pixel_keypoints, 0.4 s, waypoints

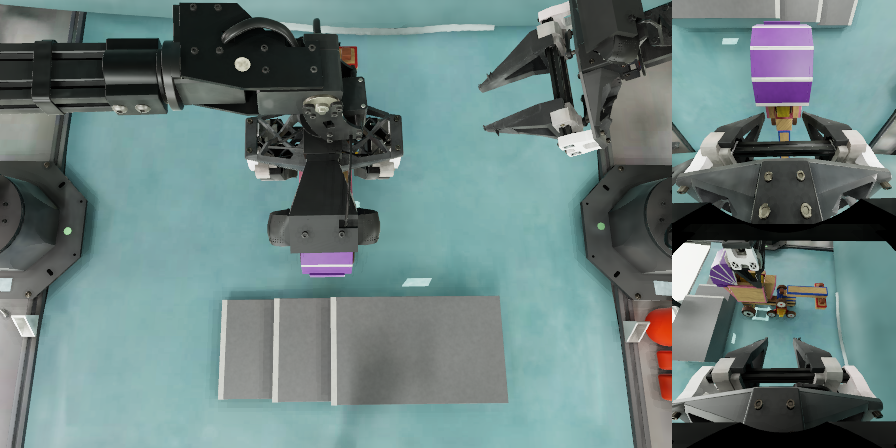R 185 -136 516, -76 17 62, -6 -98 19, 44. L -12 -66 523, -1 20 98, -100 2 -1, 66. Camera 668, 1 -21 -98

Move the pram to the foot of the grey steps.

R773263515659365512653284516 L489363528452424522528422522
